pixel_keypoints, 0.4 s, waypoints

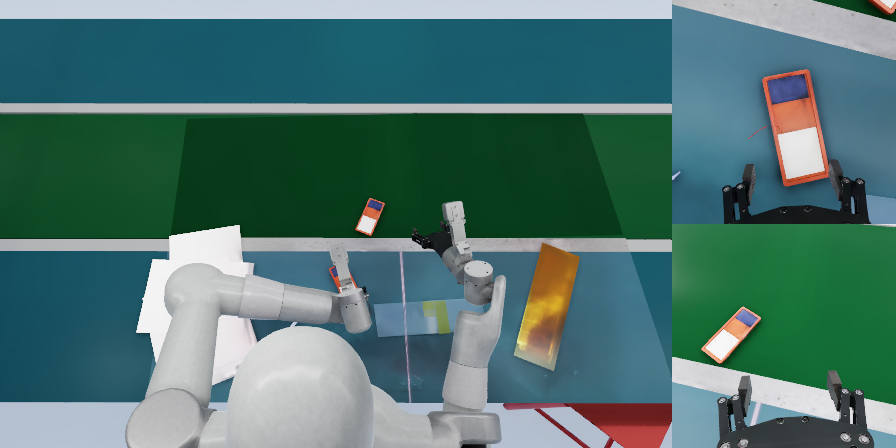R 252 15 1164, -23 -46 86, 96 -24 13, 71. L 28 196 1207, -5 2 100, 96 -27 6, 70. Camera 1227, 0 -42 -91

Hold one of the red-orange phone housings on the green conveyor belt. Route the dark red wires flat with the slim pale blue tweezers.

R595564505562532506593523504 L498634480507612479492614485
